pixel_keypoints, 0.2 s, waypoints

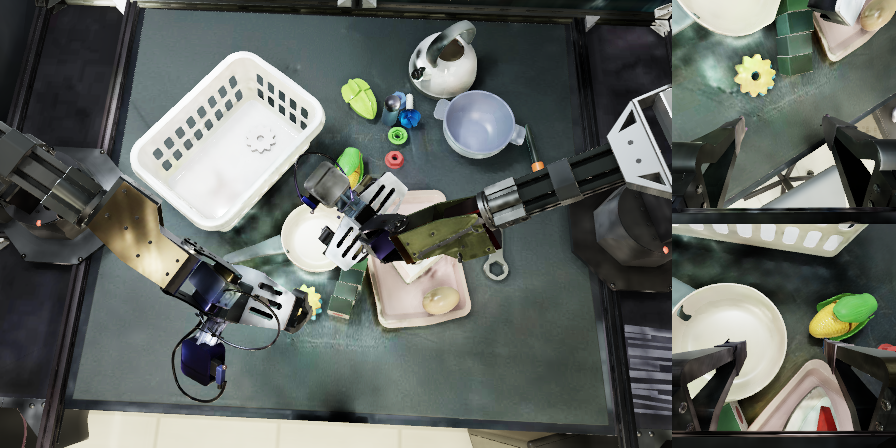R 10 -19 835, -37 -19 91, 61 -79 8, 64. L -70 116 729, 43 35 83, 83 21 -52, 64. Camera 848, 0 -31 -95

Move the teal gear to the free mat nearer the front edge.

R538504500 L409602499477647509432606504
